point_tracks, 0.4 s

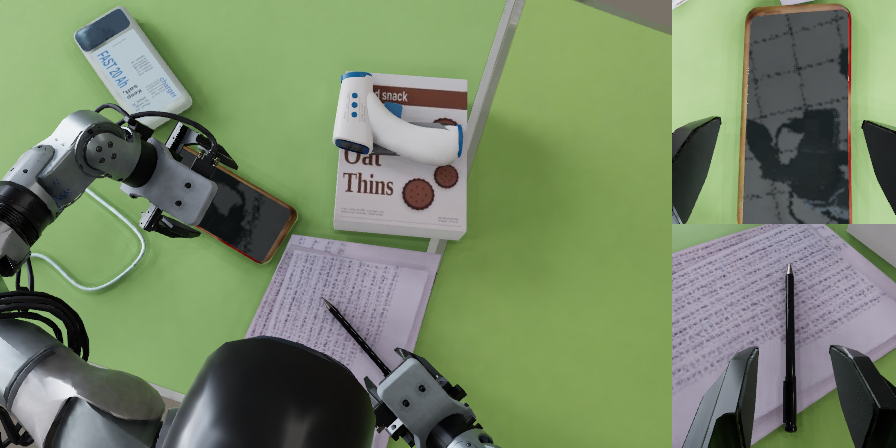R 55 156 890, -50 -46 73, 75 -65 11, 38. L -142 -29 944, 56 30 77, -51 86 3, 81. Camera 966, 0 -16 -99
0: (456.1, 443.6, 0.802)
1: (367.3, 388.5, 0.887)
2: (408.2, 351.9, 0.893)
10: (130.9, 160.3, 0.851)
11: (188.2, 237.1, 0.946)
12: (233.0, 159.9, 0.943)

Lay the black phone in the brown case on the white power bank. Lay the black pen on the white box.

0: (437.1, 425.6, 0.842)
1: (360.6, 370.2, 0.930)
2: (389.5, 345.0, 0.934)
10: (145.3, 159.6, 0.873)
11: (196.8, 238.9, 0.964)
12: (241.1, 162.7, 0.968)
